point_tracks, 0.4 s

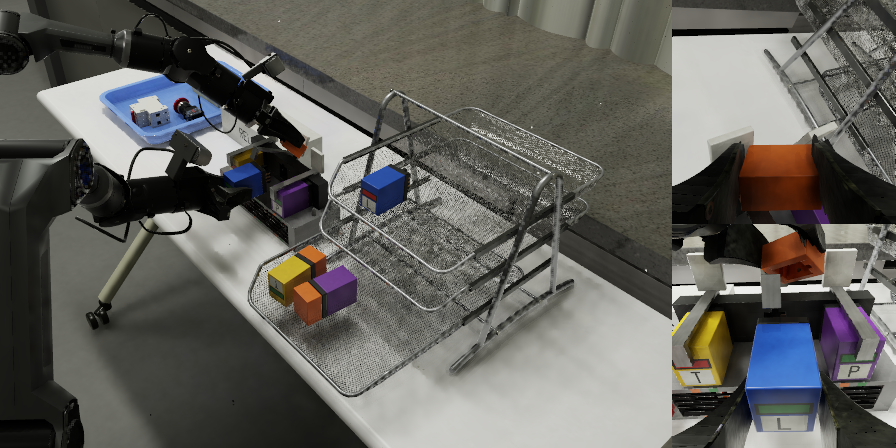R -162 -61 1093, 76 -13 64, 61 48 -63, 36. L -68 -145 1107, 80 53 29, 18 26 -95, 46. Camera 704, 1 -79 -61
0: (171.3, 194.1, 1.017)
1: (229.4, 179.4, 1.111)
2: (246.9, 194.5, 1.076)
10: (235.2, 95.4, 1.072)
11: (298.0, 140.1, 1.076)
12: (293.3, 134.9, 1.139)

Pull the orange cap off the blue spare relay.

0: (182.5, 192.7, 1.033)
1: (240.1, 181.6, 1.124)
2: (252.9, 192.0, 1.100)
10: (235.2, 95.4, 1.072)
11: (297.4, 139.4, 1.084)
12: (293.8, 135.5, 1.131)
